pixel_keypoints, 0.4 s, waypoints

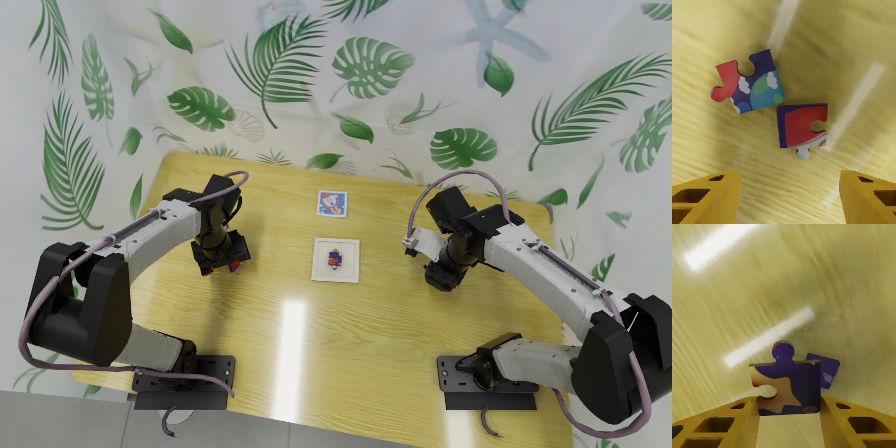R 223 104 811, -5 41 91, 55 -75 36, 29. L -243 89 854, -1 47 88, 93 -32 18, 49. Camera 844, 1 -47 -88

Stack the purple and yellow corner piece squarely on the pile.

R559513495540553498557542488 L379524500410550501377567499
